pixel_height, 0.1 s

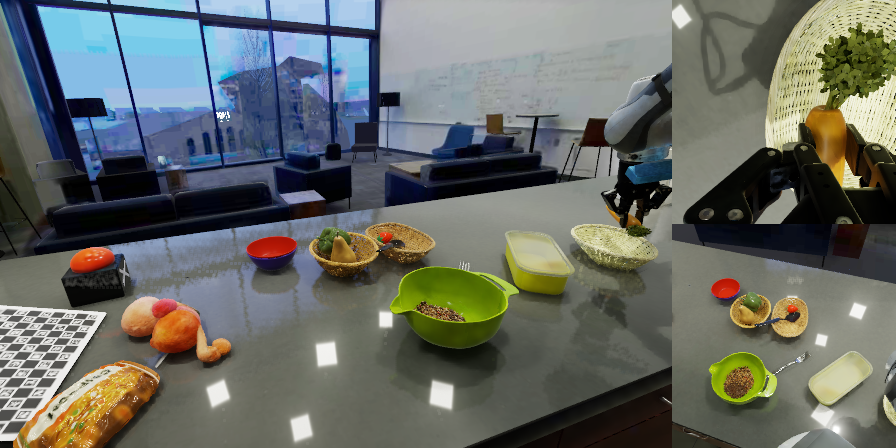R 738 306 774, 19 98 6, -96 18 23, 28. Camera 416, -1 35 94, 100 4 0

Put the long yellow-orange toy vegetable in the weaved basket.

R629228090500500500472
